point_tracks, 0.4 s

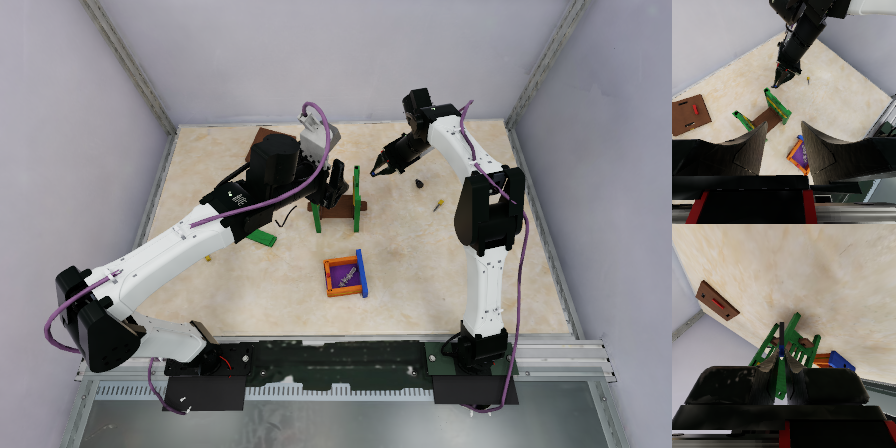R 110 -142 916, -40 26 88, 55 83 1, 7. L -1 -95 715, 65 -40 64, 73 54 -41, 53. Camera 862, -3 -48 -88
0: (402.4, 151.5, 0.811)
1: (374.0, 167.1, 0.916)
2: (379.5, 175.6, 0.916)
10: (293.6, 199.0, 0.637)
11: (348.4, 187.6, 0.700)
12: (322.9, 170.8, 0.730)

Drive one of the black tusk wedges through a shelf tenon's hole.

0: (405.7, 156.6, 0.801)
1: (373.7, 176.0, 0.898)
2: (376.5, 182.8, 0.894)
10: (326.2, 208.9, 0.630)
11: (363.9, 185.7, 0.714)
12: (331.8, 177.4, 0.732)
